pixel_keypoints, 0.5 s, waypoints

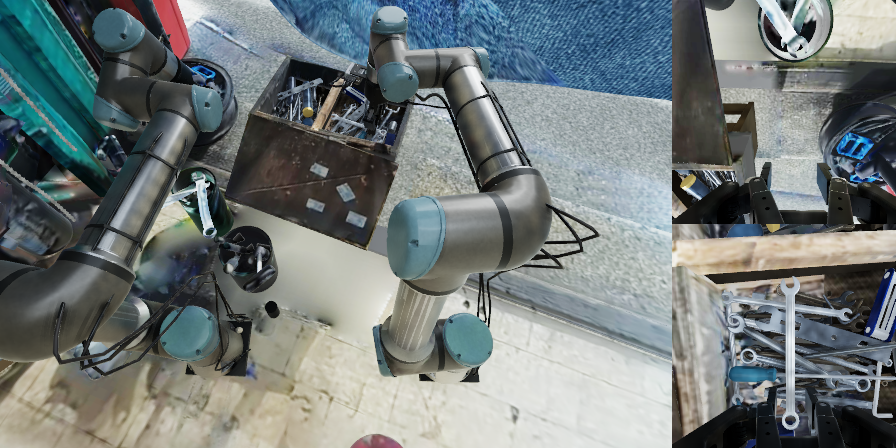R 107 -272 1051, -1 47 88, 41 -80 43, 33. L -336 -311 956, 13 7 99, -94 -30 15, 51. Camera 1088, 1 -47 -88

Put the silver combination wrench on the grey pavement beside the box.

R543310512537362518539355504 L341285500354310500381323500
